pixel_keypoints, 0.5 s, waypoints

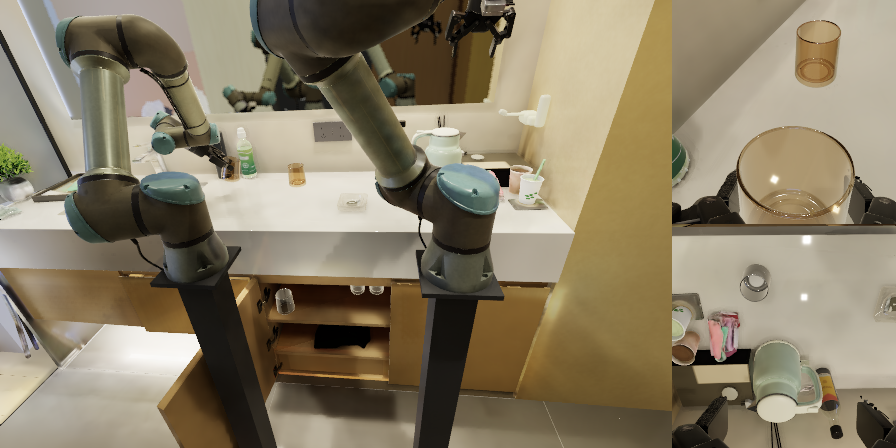R 350 -436 845, 9 53 84, -99 -4 13, 88. L -444 -247 1387, 68 44 58, 35 50 -79, 72. Camera 574, -6 -86 -50

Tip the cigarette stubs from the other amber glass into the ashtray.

R648173500659247499611249501 L357416544386431548385426525
